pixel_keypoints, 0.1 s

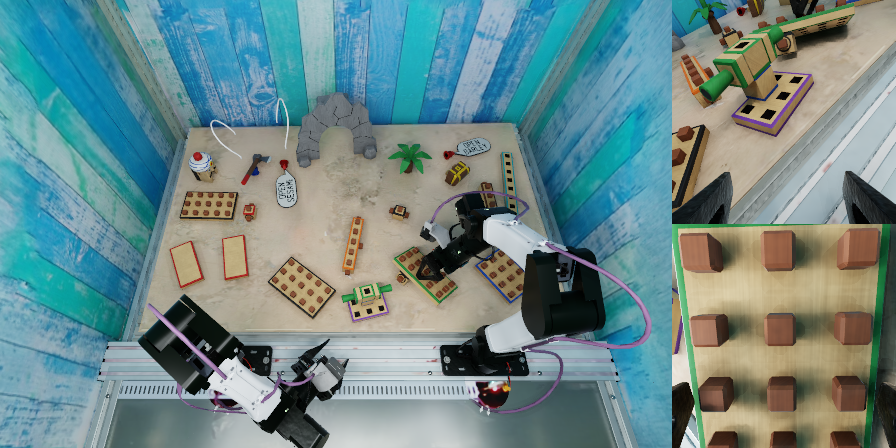R 244 116 954, -47 50 73, 70 -29 65, 90. L -2 298 849, 62 -51 59, 70 71 -12, 59. Camera 943, -2 -49 -87

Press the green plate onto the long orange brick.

R627536502581580499605556504 L464753500512712500486671501
